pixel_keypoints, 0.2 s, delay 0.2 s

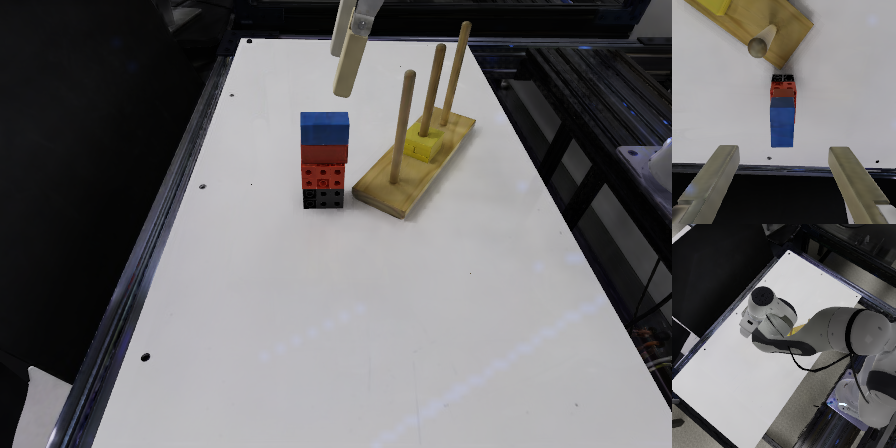R 6 -176 434, -22 68 70, 5 72 -69, 77. Camera 402, 2 -68 -73

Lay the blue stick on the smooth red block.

done
